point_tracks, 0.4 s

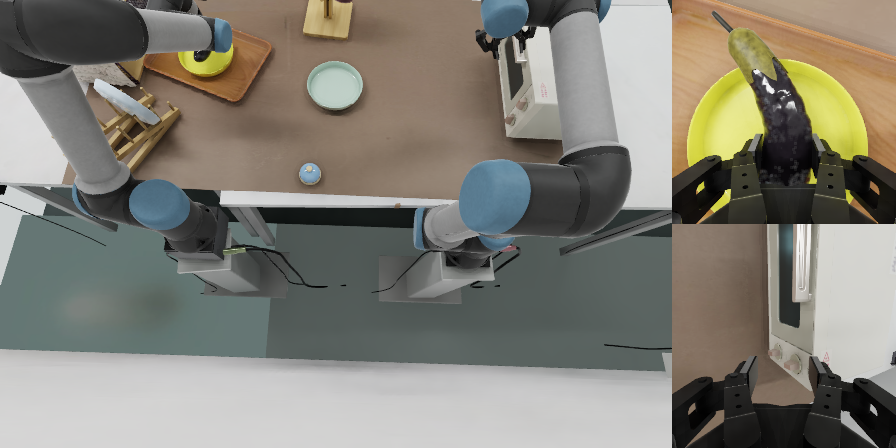R 439 -443 900, 49 29 82, 87 -10 -48, 45. L -425 -592 1157, 1 6 100, 99 10 -2, 38. Camera 1004, 1 -29 -96
0: (504.4, 12.9, 0.801)
1: (494.9, 53.9, 0.915)
2: (523.3, 45.2, 0.884)
10: (190.3, 19.0, 1.037)
11: (214.6, 43.4, 1.156)
12: (197.0, 41.7, 1.157)

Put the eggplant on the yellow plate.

0: (504.5, 12.9, 0.801)
1: (495.1, 53.9, 0.915)
2: (523.4, 45.3, 0.884)
10: (193.0, 25.9, 1.060)
11: (219.6, 49.3, 1.179)
12: (196.4, 47.1, 1.181)
